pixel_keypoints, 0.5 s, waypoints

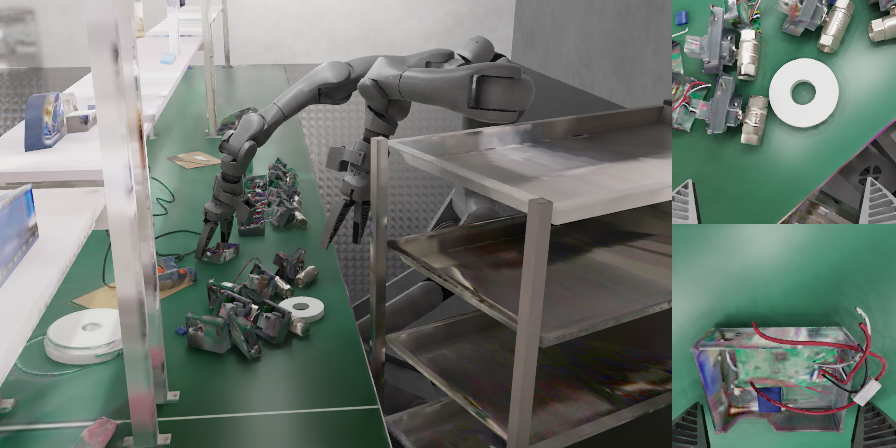R -359 72 2117, -30 82 48, -47 31 -83, 111. L 11 41 1652, -29 91 28, 57 -7 82, 119. Camera 815, 0 -94 -34

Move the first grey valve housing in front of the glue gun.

R393460484399503485370526481
